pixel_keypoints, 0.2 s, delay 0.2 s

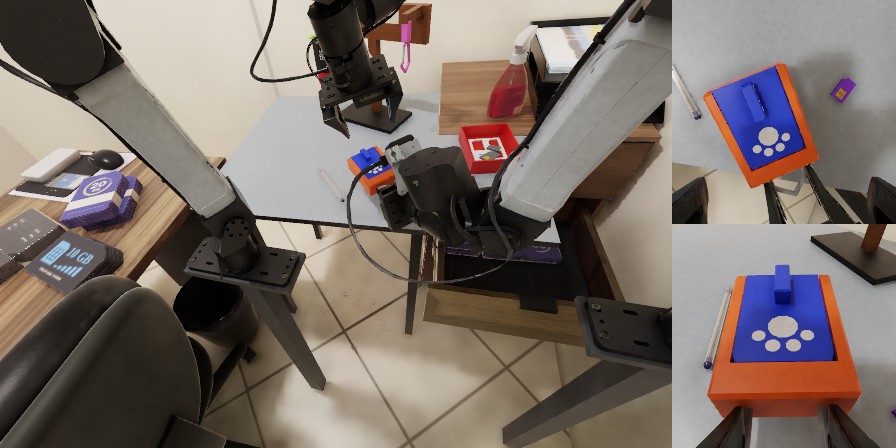R 100 -67 557, -30 -37 88, 89 -44 12, 40. L 55 -173 517, 32 45 83, 94 -26 -23, 77. Camera 438, -14 -67 -73

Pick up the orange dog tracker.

R643457407580457428587446425 L505258476554342464518354481
